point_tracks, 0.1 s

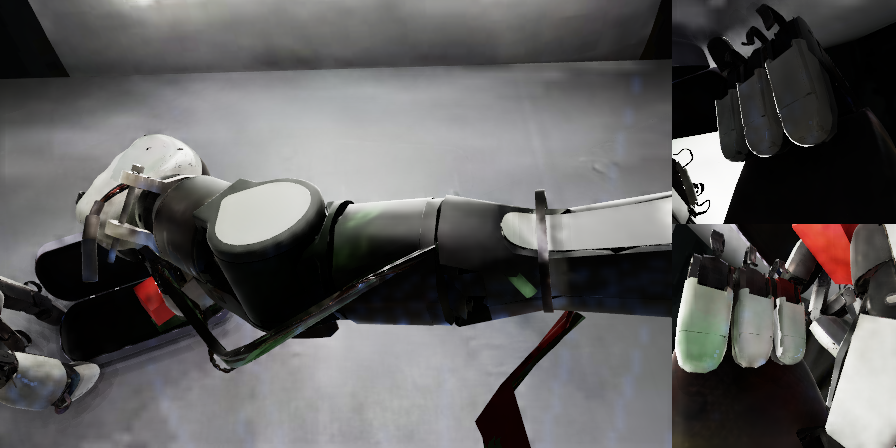R -139 48 492, -10 63 77, 67 62 -42, 28, tips 18 95 80, 18 41 86, 22 76 16, 40 75 8, 57 72 -1. L -251 116 530, 71 -11 70, -59 -64 50, 55, tips 32 -109 76, 34 -27 79, 18 -74 12, 32 -73 -2, 46 -74 -15. Camera 497, -5 -58 -81
0: (158.1, 184.1, 0.401)
1: (162.2, 260.9, 0.503)
2: (192.4, 297.2, 0.482)
3: (0.018, 0.095, 0.080)
4: (0.018, 0.041, 0.086)
5: (0.022, 0.076, 0.016)
6: (0.040, 0.075, 0.008)
7: (0.057, 0.072, -0.001)
10: (-89.4, 387.6, 0.446)
11: (54.6, 318.5, 0.549)
12: (83.1, 378.5, 0.511)
13: (0.032, -0.109, 0.076)
14: (0.034, -0.027, 0.079)
15: (0.018, -0.074, 0.012)
16: (0.032, -0.073, -0.002)
17: (0.046, -0.074, -0.015)

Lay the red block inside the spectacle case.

0: (105.8, 208.3, 0.391)
1: (128.5, 288.1, 0.489)
2: (143.8, 313.0, 0.476)
3: (0.018, 0.095, 0.081)
10: (-83.6, 385.4, 0.448)
11: (59.9, 317.4, 0.549)
12: (87.1, 374.6, 0.513)
13: (0.032, -0.110, 0.076)
